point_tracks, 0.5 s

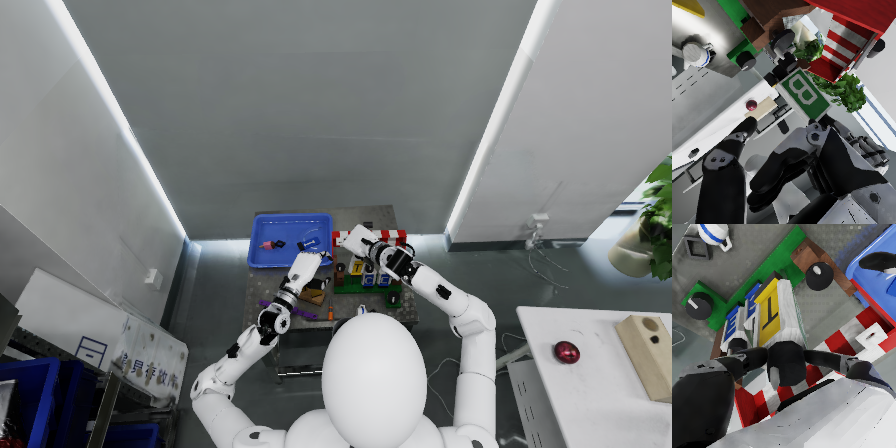R 70 96 1045, 6 42 91, -73 -61 33, 28, tips -5 112 211, -5 157 204, -15 117 145, -33 120 143, -51 125 142. L -20 138 1046, 90 11 41, 11 -99 2, 49, tips 86 91 178, 89 168 183, 74 120 126, 90 121 117, 107 125 111. Camera 1117, 0 -63 -78
0: (358.8, 240.6, 0.937)
1: (364.5, 260.2, 1.038)
2: (352.8, 250.2, 1.053)
3: (-0.005, 0.112, 0.211)
4: (-0.005, 0.157, 0.204)
5: (-0.015, 0.117, 0.145)
6: (-0.033, 0.120, 0.143)
7: (-0.051, 0.125, 0.142)
10: (292.1, 266.5, 0.996)
11: (330.7, 257.5, 1.047)
12: (328.2, 280.0, 1.045)
13: (0.086, 0.091, 0.178)
14: (0.089, 0.168, 0.183)
15: (0.074, 0.120, 0.126)
16: (0.090, 0.121, 0.117)
17: (0.107, 0.125, 0.111)

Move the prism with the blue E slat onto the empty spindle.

0: (347.2, 242.8, 0.958)
1: (355.1, 256.4, 1.064)
2: (350.2, 252.6, 1.071)
10: (292.1, 266.5, 0.996)
11: (330.8, 256.4, 1.047)
12: (328.1, 281.1, 1.045)
